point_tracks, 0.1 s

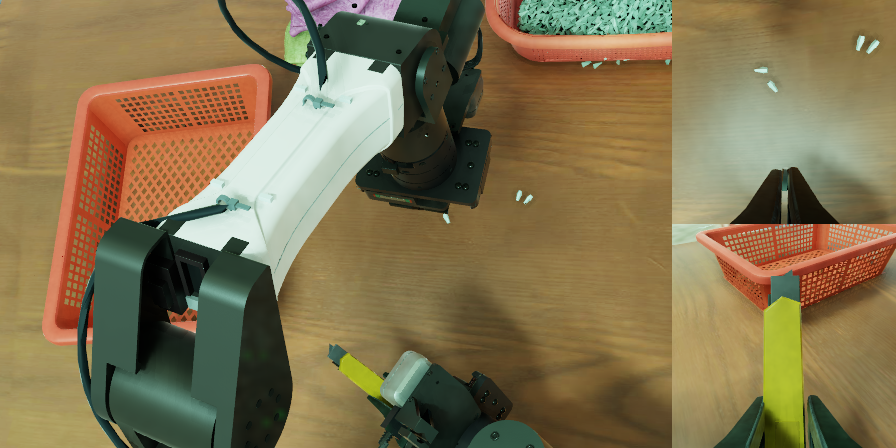R 45 147 801, -68 -34 65, 58 -80 19, 20. L 92 -23 839, 25 34 90, 93 17 -32, 4. Camera 852, -27 -40 -88
0: (498.9, 465.1, 0.723)
1: (375.2, 413.6, 0.797)
2: (401.3, 375.4, 0.805)
10: (414.9, 141.7, 0.731)
11: (451.1, 200.1, 0.835)
12: (425.7, 196.0, 0.843)

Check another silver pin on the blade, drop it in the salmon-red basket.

0: (499.1, 465.4, 0.723)
1: (381.9, 404.4, 0.799)
2: (395.1, 385.1, 0.803)
10: (349.7, 186.9, 0.683)
11: (396.0, 247.9, 0.786)
12: (375.6, 239.2, 0.794)
